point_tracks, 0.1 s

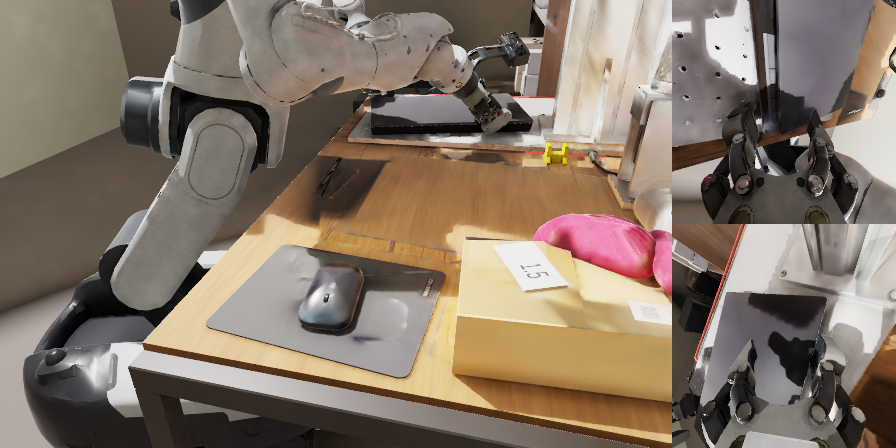R 324 -230 1003, 69 30 66, 21 79 -58, 78. L 116 -312 1178, 34 93 -15, -8 -13 -99, 66. Camera 325, -4 -89 -46
0: (463.2, 83.5, 0.924)
1: (484.5, 96.6, 1.031)
2: (503.3, 127.9, 0.975)
10: (366.7, 51.1, 1.197)
11: (384.6, 87.2, 1.136)
12: (383.8, 101.3, 1.221)

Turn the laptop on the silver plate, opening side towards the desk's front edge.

0: (463.3, 83.2, 0.925)
1: (484.0, 96.4, 1.032)
2: (502.8, 127.2, 0.977)
10: (364.8, 51.3, 1.193)
11: (382.9, 87.5, 1.132)
12: (382.0, 101.7, 1.216)
